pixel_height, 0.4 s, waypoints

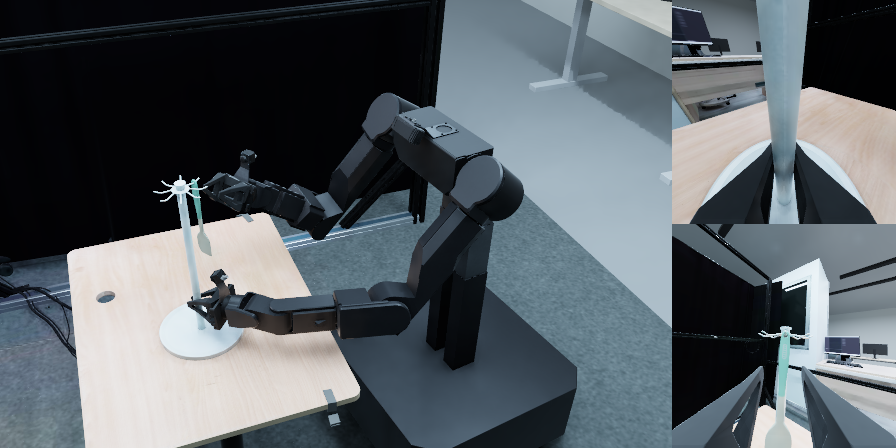R -281 863 1394, -46 -49 -74, -83 -7 56, 44. L -345 1131 1317, -94 12 33, 33 0 94, 18. Base. Camera 1219, 0 56 83, 100 0 0

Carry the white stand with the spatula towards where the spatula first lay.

R214191356500500500501 L193294115500500500482
